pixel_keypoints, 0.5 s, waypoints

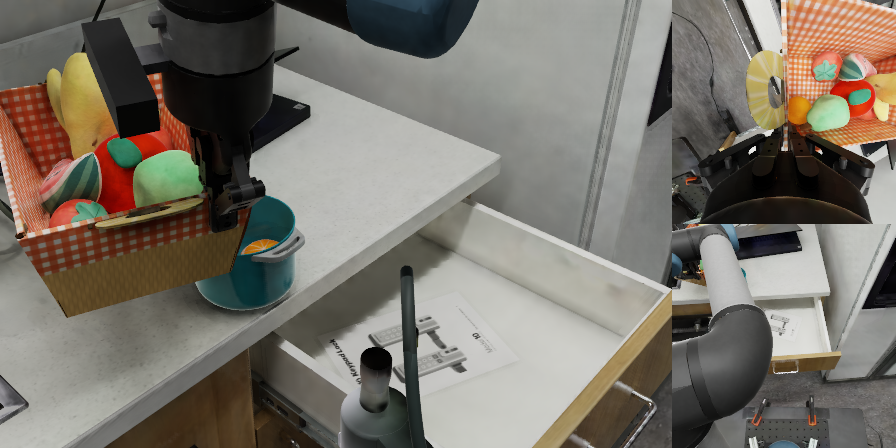R -92 -14 622, -9 68 73, -42 -69 59, 5. Camera 746, 0 -82 -58

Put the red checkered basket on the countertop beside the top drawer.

R351381605355549590343528580
